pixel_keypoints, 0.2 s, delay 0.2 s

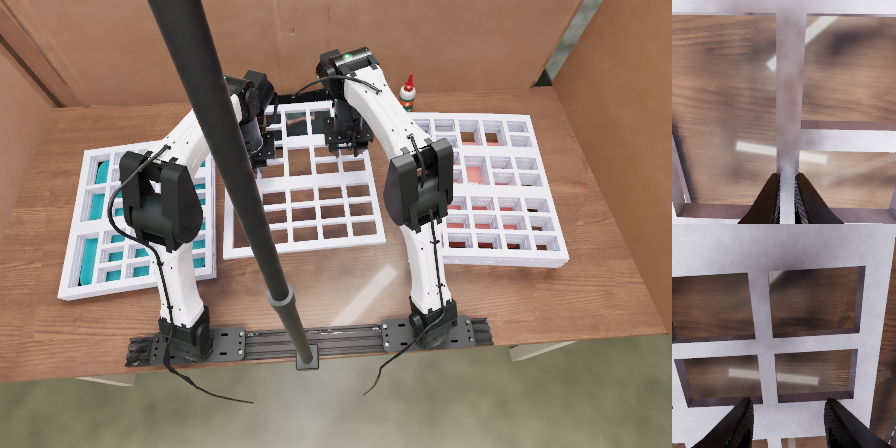R 24 -165 868, 1 41 91, 100 -7 2, 38. L -184 -130 887, 0 41 91, 99 -10 5, 8. Camera 873, -1 -47 -88

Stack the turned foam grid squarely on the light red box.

R511342500497395500524393500 L418367501432414501423415501
